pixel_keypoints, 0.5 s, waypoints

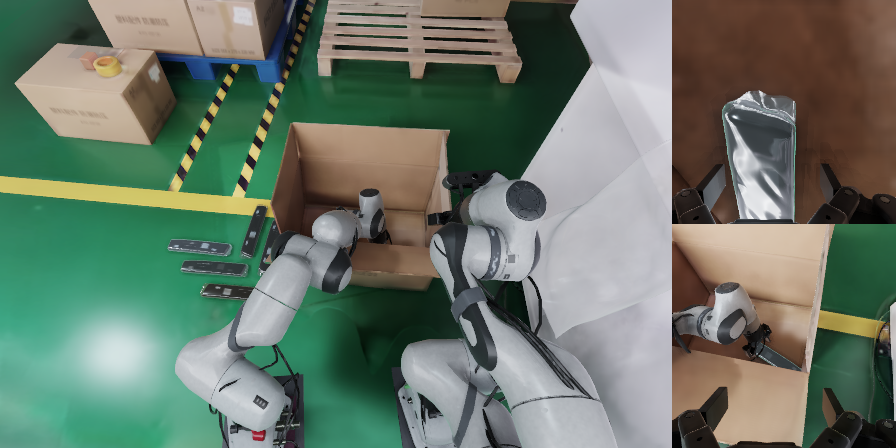R 299 -10 934, -4 8 100, 100 -7 4, 88. L 186 140 1496, 19 72 67, 48 -66 58, 88. Camera 1354, -2 -56 -83

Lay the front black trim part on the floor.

L541521501547543491542558511
